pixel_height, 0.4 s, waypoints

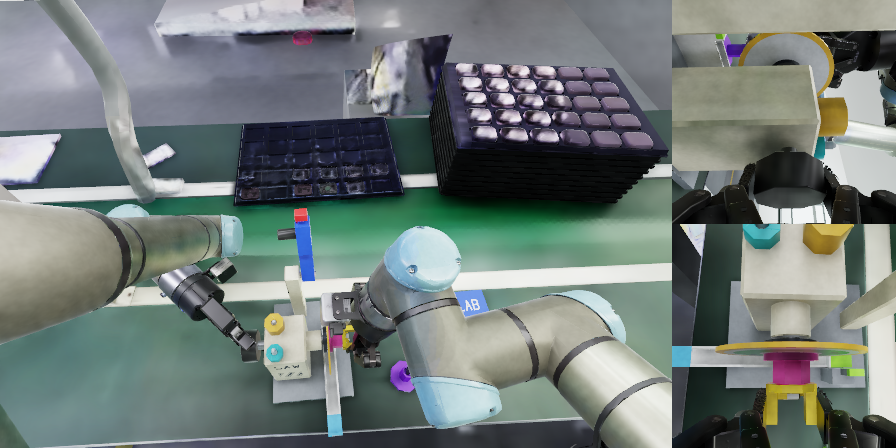R 31 638 187, -22 97 3, -9 -5 99, 40. L -152 644 170, 77 3 -64, 0 -100 -4, 54. Camera 770, 0 83 56, 100 0 0

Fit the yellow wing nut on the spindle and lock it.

R353336132500500500460 L251347126524500502499
